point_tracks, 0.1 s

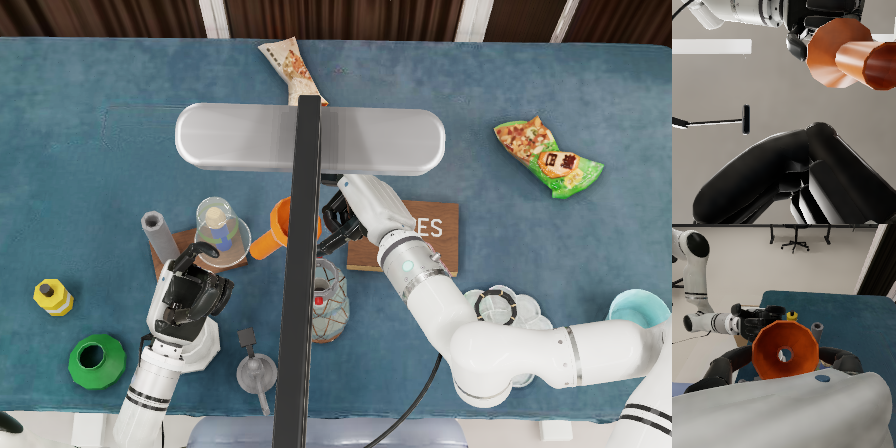R -46 -1 964, -90 23 37, -6 -91 42, 65, tips -1 89 131, -12 145 148, -18 70 92, -34 75 80, -51 77 69. L -153 63 964, 50 -37 -78, -2 -91 41, 41, tips -1 94 123, 16 130 147, 20 69 88, 37 74 78, 53 77 69. Camera 1209, 0 -42 -91
0: (388.0, 199.6, 0.919)
1: (300.4, 255.0, 0.946)
2: (297.4, 192.8, 0.981)
3: (-0.001, 0.089, 0.131)
4: (-0.012, 0.145, 0.148)
5: (-0.018, 0.070, 0.092)
6: (-0.034, 0.075, 0.080)
7: (-0.051, 0.077, 0.069)
10: (179.8, 302.1, 1.058)
11: (214.0, 251.7, 0.976)
12: (211.7, 297.5, 0.951)
13: (-0.001, 0.094, 0.123)
14: (0.016, 0.130, 0.147)
15: (0.020, 0.069, 0.088)
16: (0.037, 0.074, 0.078)
17: (0.053, 0.077, 0.069)

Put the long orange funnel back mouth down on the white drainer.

0: (392.7, 202.5, 0.927)
1: (299.2, 245.9, 0.942)
2: (296.9, 195.0, 0.970)
3: (-0.001, 0.088, 0.132)
10: (179.9, 302.1, 1.058)
11: (214.2, 250.0, 0.977)
12: (211.7, 299.1, 0.950)
